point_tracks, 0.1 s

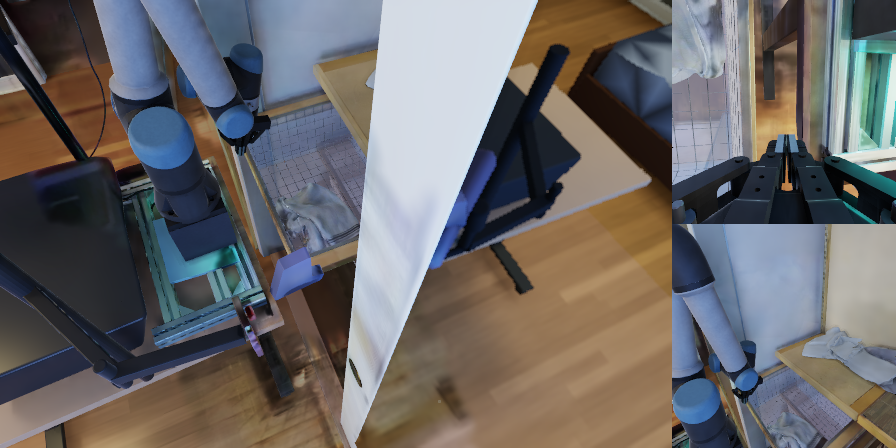R -269 -212 1193, -23 61 76, -88 21 -43, 2. Camera 832, 2 -55 -84
0: (243.0, 114.7, 1.102)
1: (244.4, 148.3, 1.198)
2: (236.7, 149.4, 1.188)

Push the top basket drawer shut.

0: (243.0, 127.6, 1.143)
1: (243.6, 159.5, 1.238)
2: (236.8, 160.4, 1.229)
